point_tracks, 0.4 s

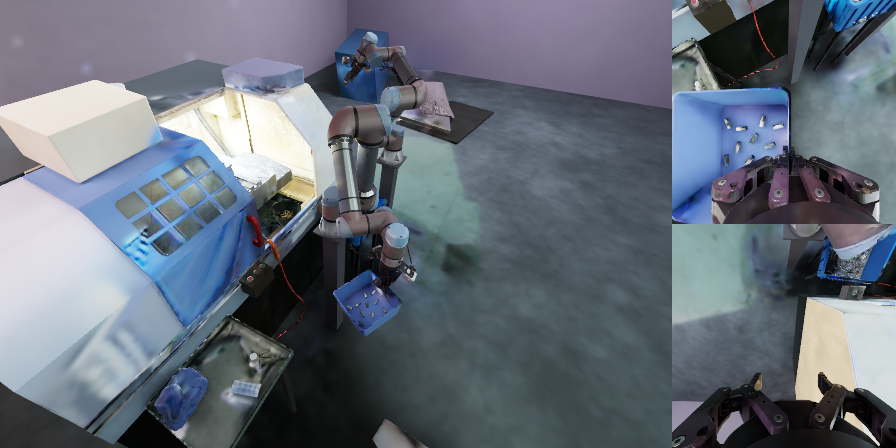R 74 -896 1991, -42 50 76, -47 60 -65, 88. L 194 258 1240, -3 75 66, 84 -34 42, 4. Camera 1117, 0 -73 -68
0: (356.2, 67.1, 1.899)
1: (351.2, 81.1, 2.025)
2: (343.6, 86.3, 1.956)
10: (389.1, 269.3, 1.160)
11: (387.2, 287.6, 1.245)
12: (382.4, 290.2, 1.235)

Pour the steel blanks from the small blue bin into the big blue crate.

10: (419.9, 248.2, 1.261)
11: (416.5, 264.8, 1.351)
12: (414.4, 267.8, 1.340)
